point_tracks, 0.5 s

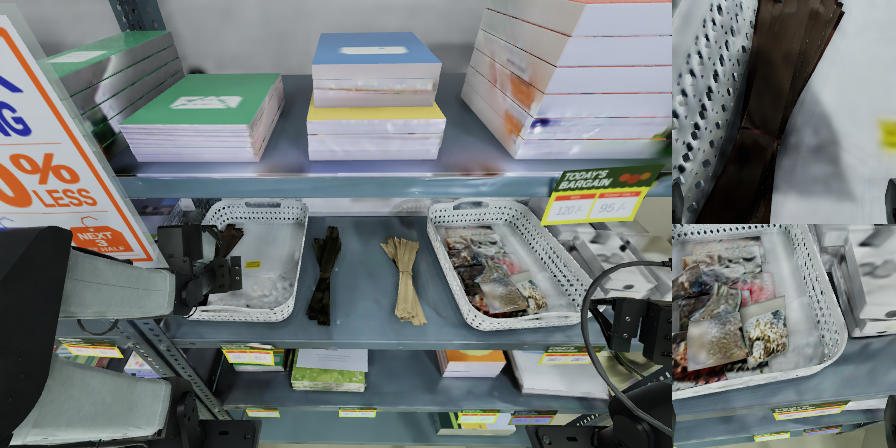R 412 117 407, 11 -11 99, 99 5 -10, 98. L -270 103 646, -17 2 99, 98 -5 17, 95. Camera 550, -2 -75 -67
0: (746.6, 357.6, 0.288)
1: (589.8, 306.1, 0.413)
2: (684.3, 312.7, 0.401)
10: (195.4, 280.6, 0.527)
11: (239.2, 269.0, 0.655)
12: (183.5, 273.4, 0.636)

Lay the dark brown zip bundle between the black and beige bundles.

0: (746.7, 357.3, 0.288)
1: (589.9, 305.9, 0.413)
2: (684.7, 312.5, 0.400)
10: (194.4, 276.4, 0.526)
11: (238.8, 262.1, 0.654)
12: (182.8, 266.7, 0.635)
